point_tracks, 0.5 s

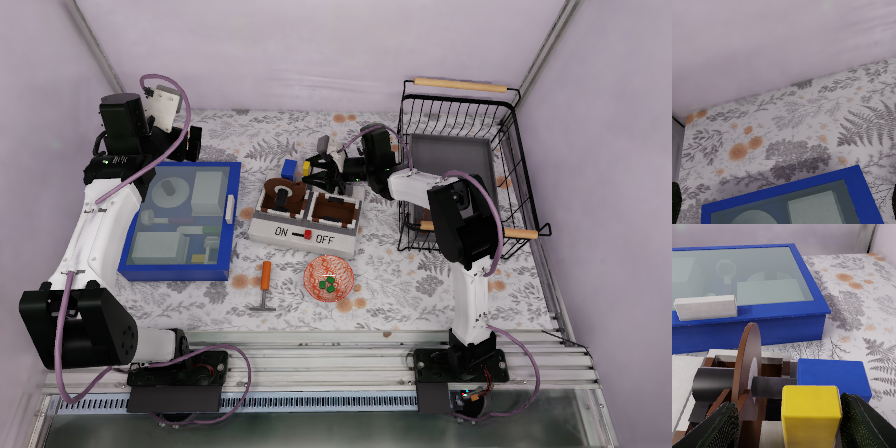R -64 -126 978, -95 0 30, 14 -87 47, 43. L -332 -203 828, 3 -53 85, 96 25 12, 94. Camera 937, 4 -50 -87
0: (357.6, 169.7, 0.942)
1: (307.3, 182.7, 0.963)
2: (311.8, 161.5, 0.992)
10: (149.4, 146.4, 0.726)
11: (202.0, 132.9, 0.835)
12: (146.2, 117.2, 0.821)

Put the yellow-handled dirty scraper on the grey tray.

0: (355.2, 166.2, 0.942)
1: (304.9, 178.1, 0.966)
2: (310.4, 156.8, 0.995)
10: (149.3, 146.4, 0.726)
11: (202.0, 132.9, 0.835)
12: (146.1, 117.1, 0.821)
